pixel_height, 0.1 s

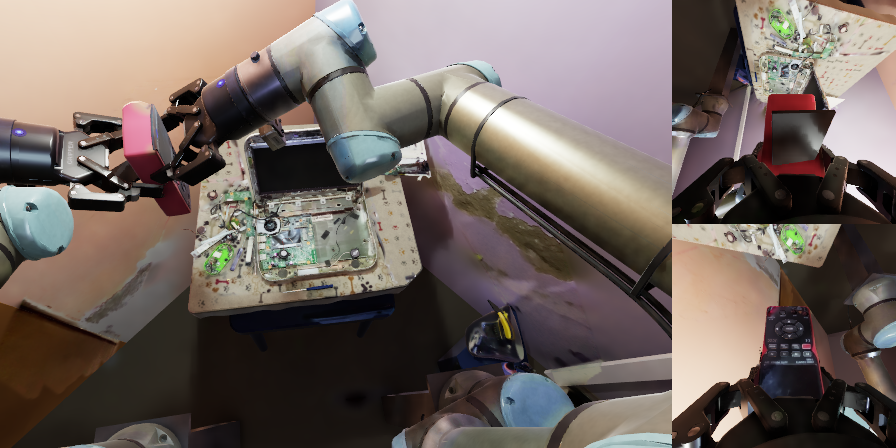R -224 408 306, -85 48 -23, 26 -1 -97, 82. L -229 435 304, 86 46 24, -27 0 96, 79. Camera 764, 6 89 45, 100 -7 0

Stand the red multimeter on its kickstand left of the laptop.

R155154356499499500459 L159167329500500500460
